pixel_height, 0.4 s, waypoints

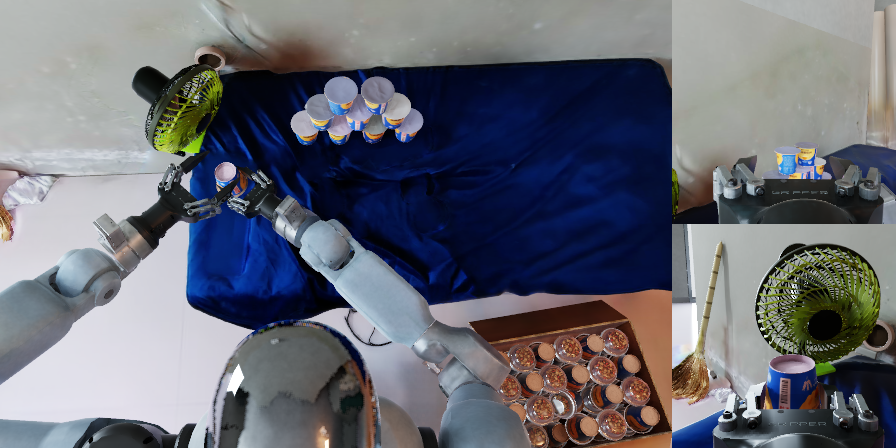R -231 1085 593, -73 24 64, 64 -8 77, 56. L -202 891 510, 68 3 73, 73 0 -68, 81. Camera 1159, 0 91 41, 100 0 0

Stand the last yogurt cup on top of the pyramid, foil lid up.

R242156136533491462471 L222166268500500500501
